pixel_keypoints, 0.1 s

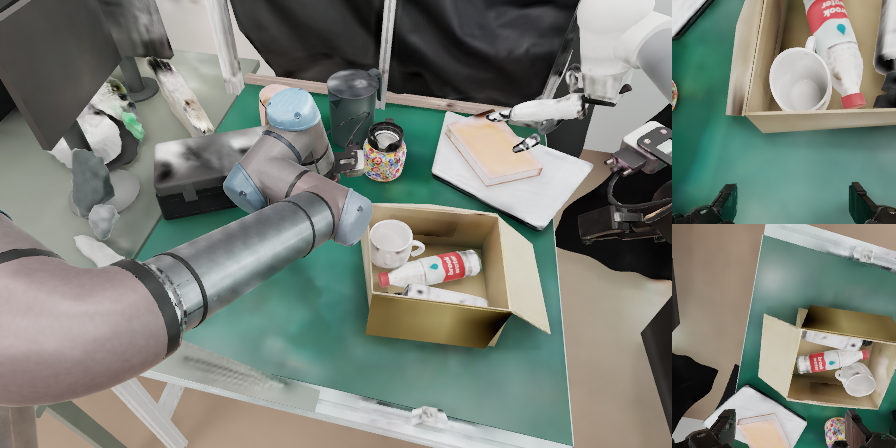R 357 12 591, -1 19 98, -100 1 -1, 87. L -7 -23 971, 19 49 85, 1 86 -50, 87. Camera 892, 0 -65 -76

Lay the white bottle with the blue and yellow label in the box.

R849484500825514500737515500 L420436507433521501441461503
